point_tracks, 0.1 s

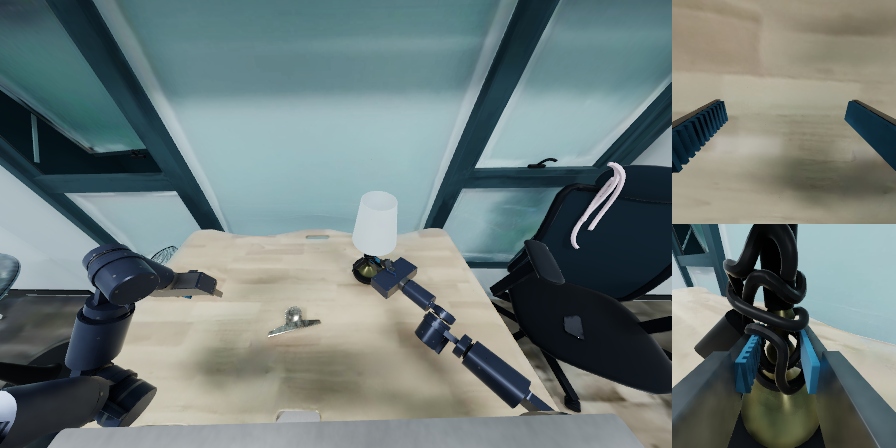R 141 141 768, -57 -40 71, 81 -40 43, 25. L -431 232 614, 0 54 84, 100 -4 3, 92. Base. Camera 714, -2 -75 -66
0: (393.9, 276.3, 0.682)
1: (366.4, 261.3, 0.758)
2: (374.5, 256.0, 0.777)
10: (178.4, 285.3, 0.513)
11: (221.6, 294.1, 0.616)
12: (186.8, 295.7, 0.613)
base: (0.000, 0.000, 0.000)

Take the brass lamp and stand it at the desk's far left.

0: (394.9, 272.9, 0.668)
1: (369.2, 256.5, 0.750)
2: (372.8, 254.2, 0.758)
10: (178.4, 285.3, 0.513)
11: (221.5, 294.2, 0.616)
12: (186.7, 295.8, 0.613)
base: (0.000, 0.000, -0.001)
